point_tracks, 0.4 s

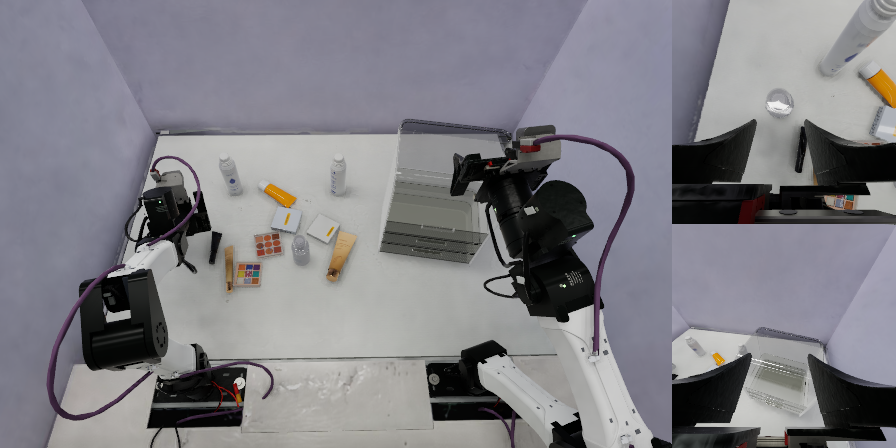R 250 -117 664, -11 -88 46, 99 -11 2, 86. L -381 -16 1008, -17 -41 90, 98 -17 11, 75. Camera 940, 1 -52 -85
0: (505.3, 216.7, 0.609)
1: (452.6, 158.2, 0.662)
2: (514.3, 151.5, 0.665)
10: (179.4, 238.4, 0.901)
11: (206.7, 214.8, 1.014)
12: (169.0, 221.0, 1.003)

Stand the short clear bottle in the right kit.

0: (505.3, 216.8, 0.609)
1: (452.6, 158.2, 0.662)
2: (514.3, 151.5, 0.665)
10: (183.9, 233.4, 0.951)
11: (209.3, 210.8, 1.063)
12: (173.1, 216.6, 1.052)
